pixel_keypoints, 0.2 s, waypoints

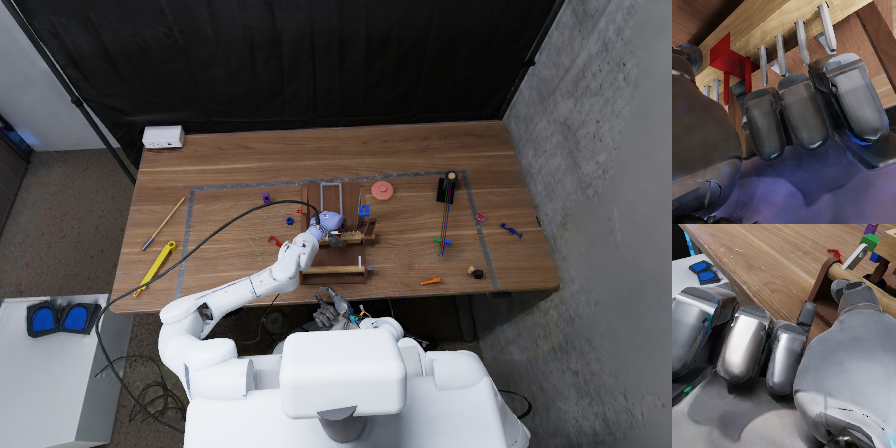R -49 210 1287, -68 -69 25, 46 -67 -58, 23, tips -59 -150 235, -56 -179 235, -27 -148 136, -6 -149 133, 15 -156 127. L 26 46 1389, 25 48 84, -2 -87 50, 25, tips -53 155 228, -53 190 229, -23 156 128, -5 159 123, 14 165 116. Camera 1304, 0 -48 -87

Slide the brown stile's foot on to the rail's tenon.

R511644500480607502488594498t500499500i500501500m500500500 L497496499507518494507525503t500500500i500500500r500500500
